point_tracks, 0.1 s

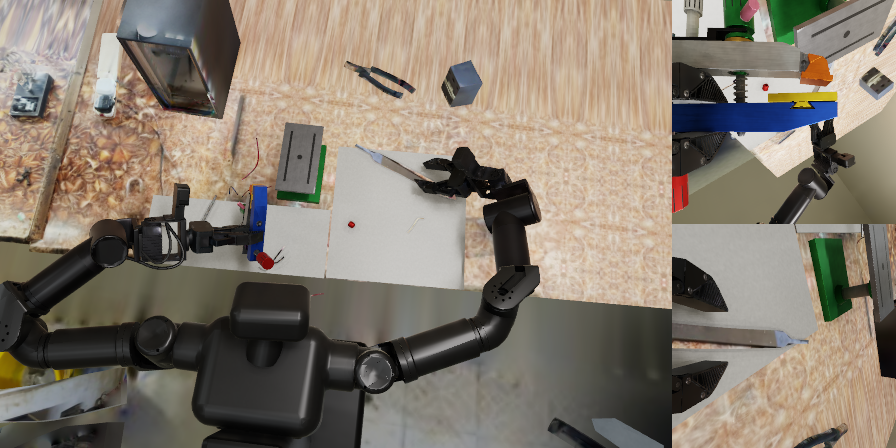R 248 -143 1491, -68 -18 71, 48 -84 25, 51. L -197 25 1293, 90 -4 44, 43 32 -85, 26. Camera 1445, 0 -28 -96
0: (458.3, 179.0, 1.405)
1: (417.2, 184.4, 1.482)
2: (428.2, 163.9, 1.500)
10: (207.7, 236.4, 1.240)
11: (259.3, 237.1, 1.274)
12: (253.7, 230.9, 1.312)

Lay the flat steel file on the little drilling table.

0: (458.3, 179.0, 1.405)
1: (417.2, 184.5, 1.482)
2: (428.2, 163.8, 1.500)
10: (212.5, 232.7, 1.251)
11: (262.8, 234.0, 1.283)
12: (261.1, 232.4, 1.302)
